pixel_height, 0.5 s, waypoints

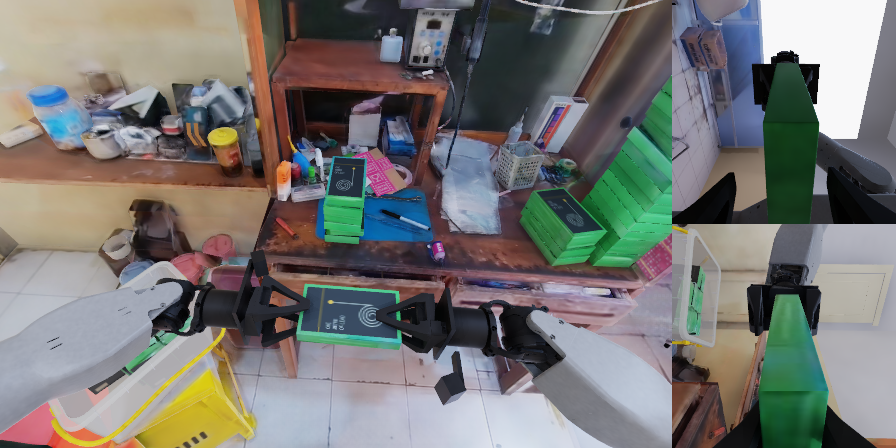R 76 461 235, -100 0 10, 0 -100 0, 25. L -45 466 244, 100 1 -7, 1 -100 1, 55. Base. Camera 629, 1 73 68, 100 -1 0

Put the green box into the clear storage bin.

R383319168500500500494 L309311169502500500496 B500500500
